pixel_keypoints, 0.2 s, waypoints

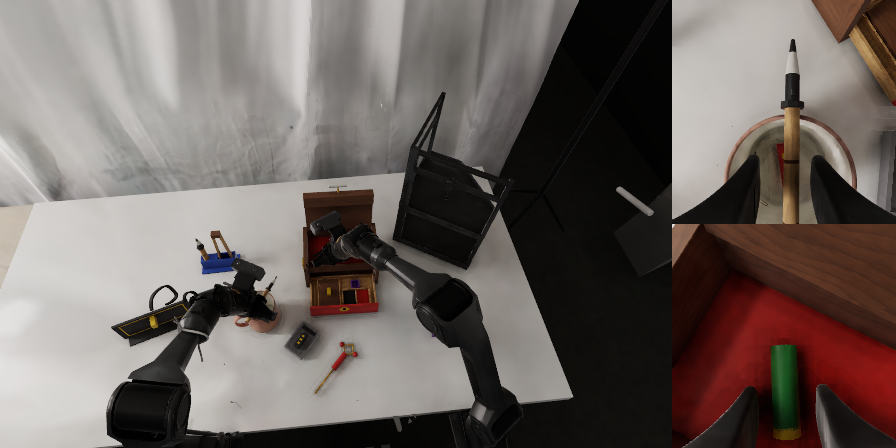R -4 76 1132, -25 18 95, 84 -46 30, 34. L -195 189 1022, 23 15 96, 89 36 -27, 31. Camera 1057, -1 -57 -82

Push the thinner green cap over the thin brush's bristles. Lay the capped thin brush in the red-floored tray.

R510533500489549499508533501 L400618503429622504415611502
